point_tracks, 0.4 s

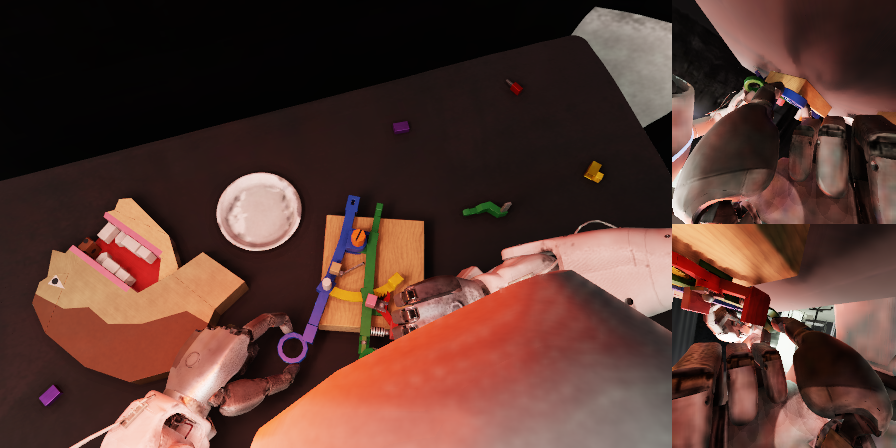R 58 183 710, -69 49 53, 72 36 60, 6, tips -45 -86 191, -46 -103 194, -28 -77 96, -8 -81 89, 9 -88 81. L -68 176 741, 70 5 72, -22 -93 28, 38, tips -56 69 196, -54 119 197, -29 79 95, -10 81 92, 9 87 82. Camera 801, 0 -37 -93
0: (451.9, 326.1, 0.646)
1: (372.9, 359.1, 0.702)
2: (386.1, 363.1, 0.717)
3: (-0.045, -0.086, 0.191)
4: (-0.046, -0.103, 0.194)
5: (-0.028, -0.077, 0.096)
6: (-0.008, -0.081, 0.089)
7: (0.009, -0.088, 0.081)
10: (213.2, 362.0, 0.655)
11: (283.2, 329.4, 0.749)
12: (291.5, 371.3, 0.732)
13: (-0.056, 0.069, 0.196)
14: (-0.054, 0.119, 0.197)
15: (-0.029, 0.079, 0.095)
16: (-0.010, 0.081, 0.092)
17: (0.009, 0.087, 0.082)

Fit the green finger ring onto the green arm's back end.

0: (452.3, 326.8, 0.646)
1: (369.0, 358.5, 0.696)
2: (390.3, 365.0, 0.722)
3: (-0.050, -0.079, 0.195)
4: (-0.047, -0.105, 0.195)
10: (213.1, 362.0, 0.655)
11: (285.9, 343.0, 0.743)
12: (288.7, 357.3, 0.738)
